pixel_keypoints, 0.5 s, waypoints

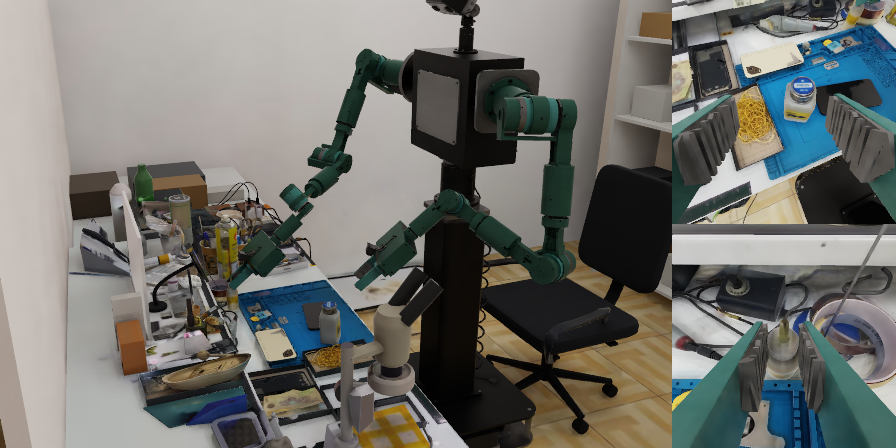R -297 169 1964, -71 70 -5, -37 -31 88, 21. L 63 138 1713, -71 66 25, 1 -35 94, 60. Camera 915, 0 -94 -34

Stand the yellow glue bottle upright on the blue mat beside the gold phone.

R435522496407569497405563494 L559535500525571502525593498
